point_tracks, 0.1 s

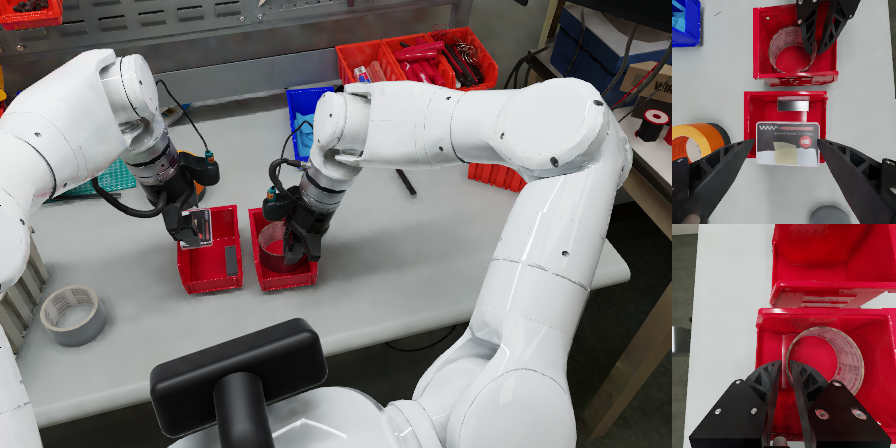R -85 57 1007, -36 67 64, -18 -73 66, 9. L -234 2 972, 15 54 83, 18 81 -56, 71. Camera 828, 0 -68 -74
0: (309.6, 208.9, 0.930)
1: (287.4, 264.0, 0.998)
2: (285.3, 251.0, 1.017)
10: (165.5, 181.5, 0.872)
11: (195.1, 248.1, 0.946)
12: (192.7, 203.4, 0.997)

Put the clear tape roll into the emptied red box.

0: (309.6, 208.9, 0.930)
1: (287.1, 262.0, 1.001)
2: (285.6, 253.0, 1.014)
10: (165.6, 181.6, 0.872)
11: (194.5, 237.6, 0.958)
12: (193.2, 213.2, 0.986)
